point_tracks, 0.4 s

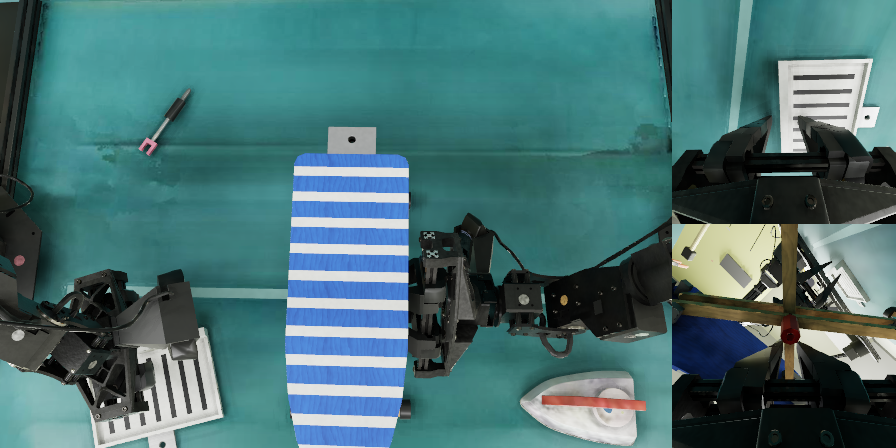R 20 82 657, -100 -1 2, 0 84 54, 11. L -223 145 774, 19 23 96, 24 93 -27, 30. Camera 799, -1 -27 -96
0: (478.0, 308.4, 0.655)
1: (356.0, 294.9, 0.649)
2: (355.6, 319.4, 0.666)
10: (87.9, 342.5, 0.659)
11: (147.6, 370.2, 0.767)
12: (140.5, 327.6, 0.781)

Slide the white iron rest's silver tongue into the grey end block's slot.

0: (478.0, 308.4, 0.655)
1: (355.9, 299.4, 0.652)
2: (355.7, 315.0, 0.663)
10: (87.3, 341.0, 0.660)
11: (146.4, 367.6, 0.769)
12: (139.6, 327.5, 0.782)
